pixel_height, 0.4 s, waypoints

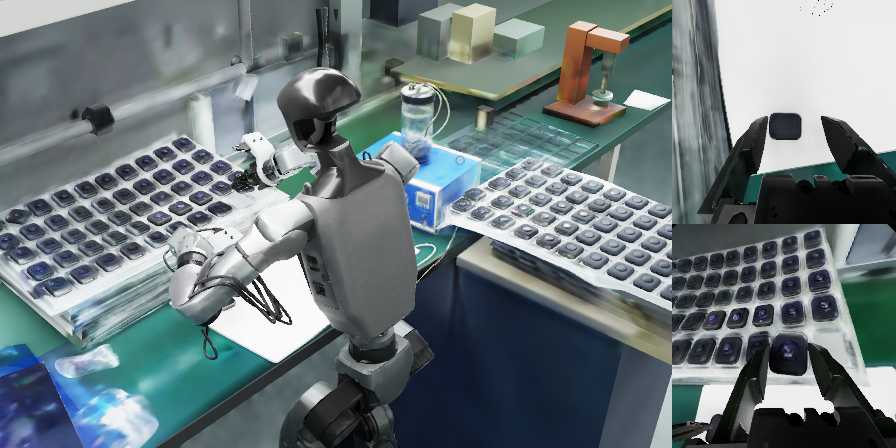R -203 921 1580, -65 59 47, 68 18 71, 42. L -218 1029 1355, 39 85 35, 64 3 -77, 59. Camera 1084, 0 54 84, 100 0 0

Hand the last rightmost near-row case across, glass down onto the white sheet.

R246183188464470555486 L243266091561504470501
